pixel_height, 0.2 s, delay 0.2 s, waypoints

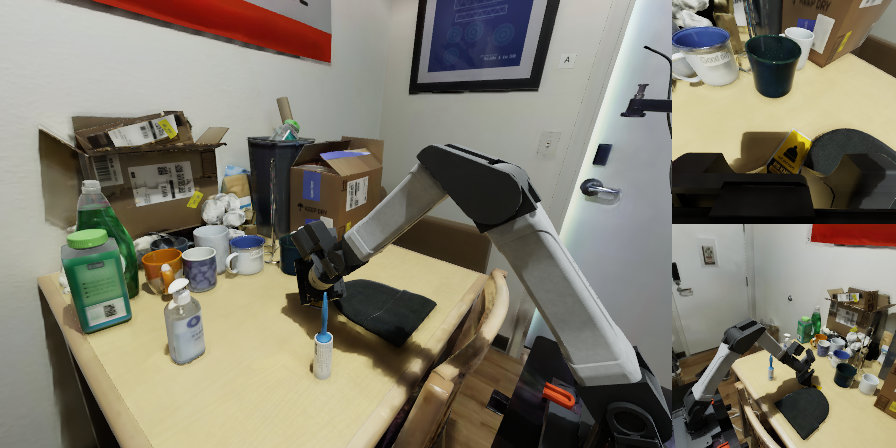R -18 409 618, -16 60 78, 96 -10 27, 52. Camera 425, 2 33 95, 100 -5 0

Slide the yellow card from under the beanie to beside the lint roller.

R314306011493498498516
